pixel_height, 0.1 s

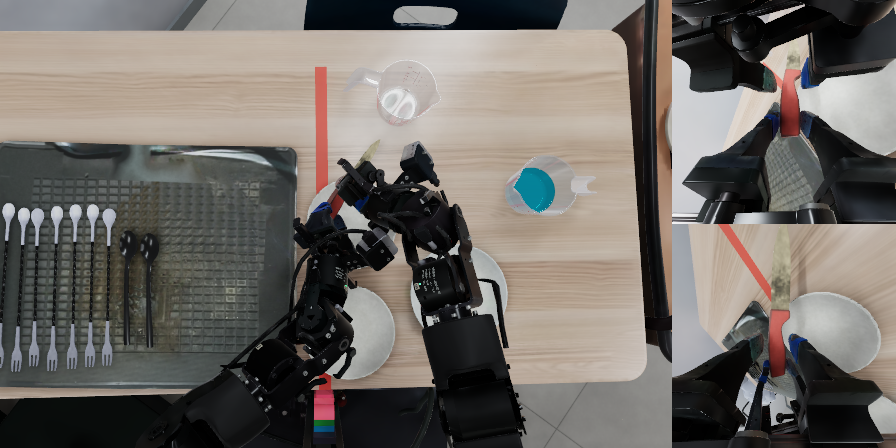R 50 775 109, -45 84 31, 63 54 -56, 31. L 22 773 75, 5 58 81, 50 69 -53, 24. Camera 857, 4 100 7, 100 -4 0

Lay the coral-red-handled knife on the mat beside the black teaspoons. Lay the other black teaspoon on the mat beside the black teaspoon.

R350189082500501499501 L330212084500500500476
